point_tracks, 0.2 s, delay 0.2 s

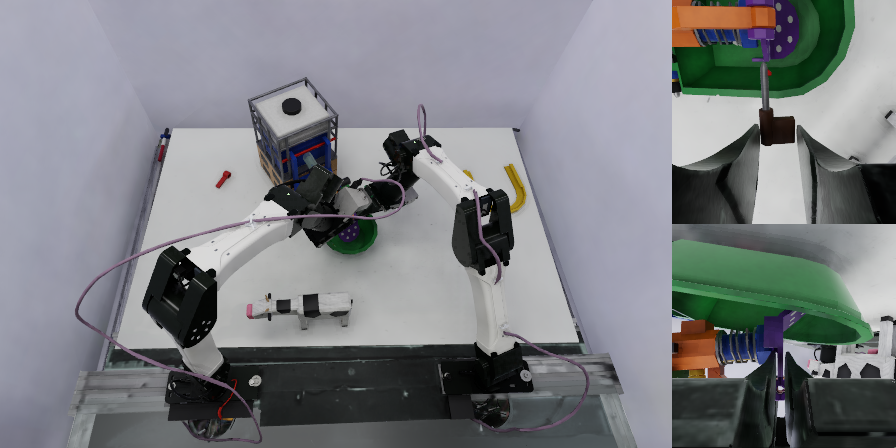R 60 -23 1037, -53 56 64, 51 81 -29, 5. L -28 20 966, 34 13 93, 53 80 -30, 30. Camera 981, 2 -52 -86
0: (388.4, 186.0, 0.960)
1: (357.1, 211.2, 1.040)
2: (362.2, 219.0, 1.033)
10: (303.1, 226.4, 0.854)
11: (329.6, 240.9, 0.959)
12: (318.8, 224.1, 0.974)

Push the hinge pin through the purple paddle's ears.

0: (388.5, 187.6, 0.960)
1: (357.9, 213.4, 1.040)
2: (362.0, 219.7, 1.034)
10: (303.1, 226.4, 0.854)
11: (326.4, 235.8, 0.963)
12: (322.0, 229.1, 0.969)
